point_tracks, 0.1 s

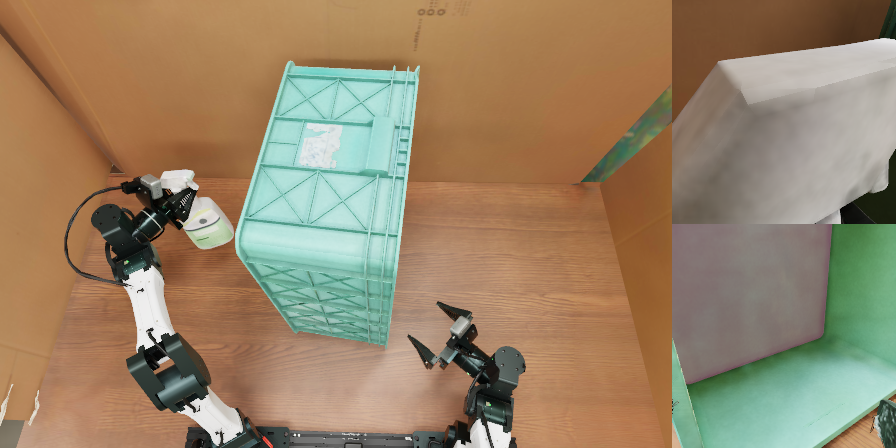R 203 219 949, -72 -57 40, 69 -65 31, 95. L -337 -86 970, 59 -72 38, 79 43 -43, 39. Camera 1178, -2 -44 -90
0: (473.2, 360.6, 0.901)
1: (411.1, 341.7, 0.931)
2: (443.5, 304.4, 0.967)
10: (147.4, 223.9, 0.925)
11: (195.9, 191.2, 0.957)
12: (179.1, 181.0, 0.983)

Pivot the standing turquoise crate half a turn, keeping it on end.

0: (473.2, 360.7, 0.901)
1: (411.0, 341.8, 0.931)
2: (443.5, 304.4, 0.966)
10: (152.4, 231.3, 0.955)
11: (194.3, 197.5, 1.003)
12: (188.3, 193.5, 1.009)
